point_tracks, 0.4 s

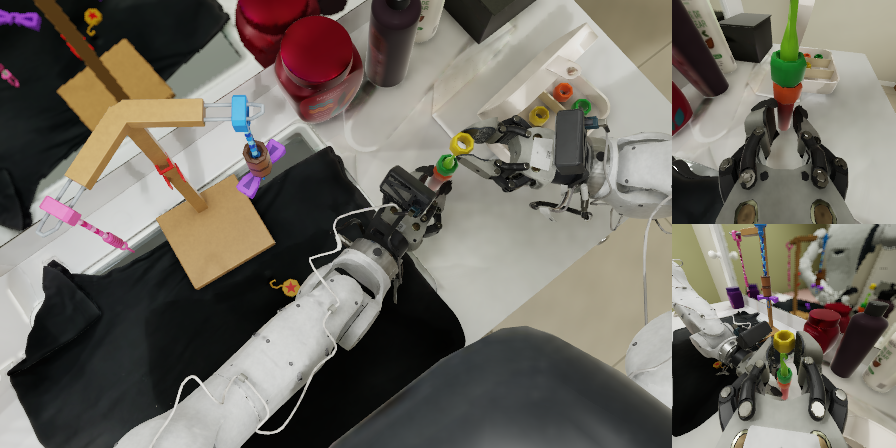R 164 -99 812, -98 -15 -9, 13 -97 21, 28. L 149 -63 953, 60 -72 35, 79 59 -15, 20. Camera 980, 0 -21 -98
0: (555.3, 161.0, 0.823)
1: (463.5, 163.8, 0.807)
2: (466.9, 128.1, 0.817)
10: (389.8, 240.1, 0.911)
11: (446.9, 189.4, 0.950)
12: (424.9, 173.8, 0.956)

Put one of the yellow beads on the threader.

0: (548.4, 167.3, 0.846)
1: (460.6, 159.4, 0.831)
2: (462.0, 144.9, 0.835)
10: (389.9, 240.1, 0.911)
11: (441.3, 185.4, 0.952)
12: (430.4, 177.7, 0.955)
